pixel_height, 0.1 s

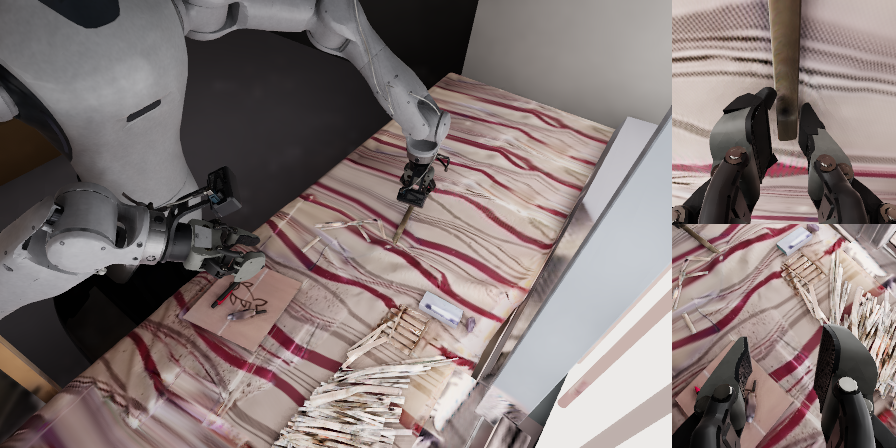R -125 544 437, 82 51 25, 27 3 -96, 46. L 222 843 868, 2 100 -5, -90 4 43, 15. Camera 859, 0 74 68, 100 0 0

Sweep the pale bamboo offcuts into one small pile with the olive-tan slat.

R257253315500500500501 L406198014500502500485
